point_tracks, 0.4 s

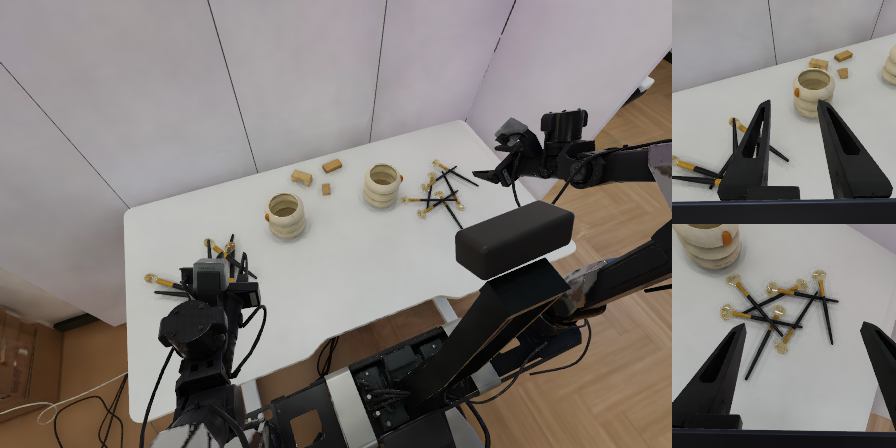R 362 -149 779, -42 -21 88, 70 -70 16, 85. L -182 63 577, -6 -71 70, 100 0 8, 36. Camera 802, 0 -55 -83
0: (537.5, 163.5, 0.673)
1: (475.0, 176.0, 0.771)
2: (502.8, 146.3, 0.788)
10: (219.5, 323.2, 0.493)
11: (248.7, 259.7, 0.579)
12: (215.7, 260.1, 0.574)

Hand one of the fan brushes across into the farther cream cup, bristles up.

0: (520.0, 150.6, 0.731)
1: (465.4, 171.1, 0.827)
2: (487.8, 143.3, 0.853)
10: (226.4, 302.7, 0.535)
11: (257.5, 249.9, 0.625)
12: (227.9, 248.6, 0.624)
